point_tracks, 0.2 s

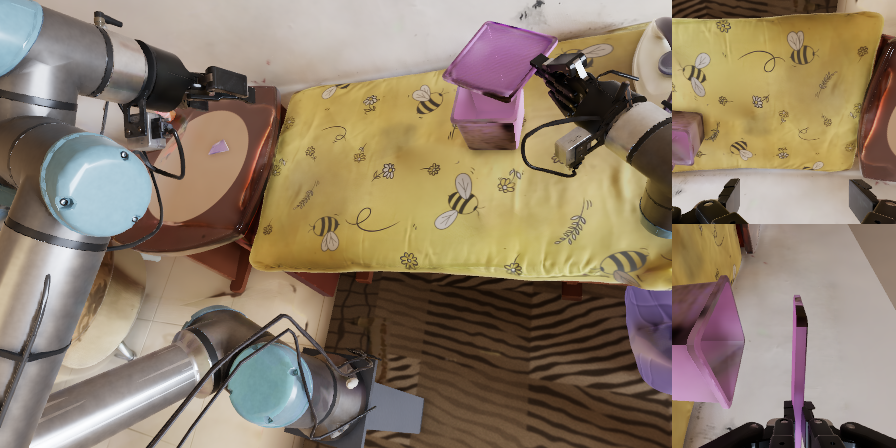R 333 -259 691, -40 -70 59, -44 -42 -79, 9. L -161 -187 646, 47 -6 88, -88 0 47, 88. Camera 729, -44 -42 -80
0: (597.6, 103.7, 0.620)
1: (541.6, 70.6, 0.702)
2: (540.5, 57.8, 0.679)
10: (164.5, 82.2, 0.541)
11: (203.8, 105.2, 0.672)
12: (258.0, 95.7, 0.621)

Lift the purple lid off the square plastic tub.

0: (599.8, 105.4, 0.616)
1: (542.9, 70.2, 0.695)
2: (542.2, 61.2, 0.679)
10: (164.7, 82.5, 0.550)
11: (203.0, 106.7, 0.681)
12: (256.6, 95.4, 0.630)
